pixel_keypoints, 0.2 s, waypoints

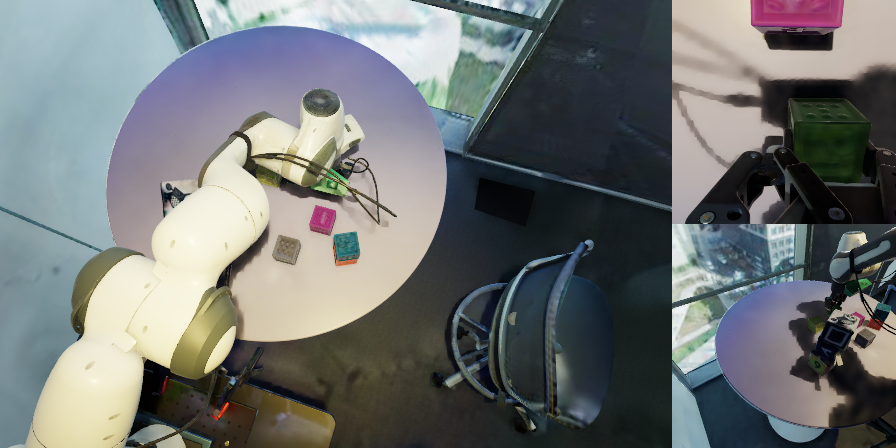R -27 -122 1106, 0 30 95, -96 -27 8, 55. Camera 1051, 0 -30 -95

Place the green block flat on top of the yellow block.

R478382450487418457473413454
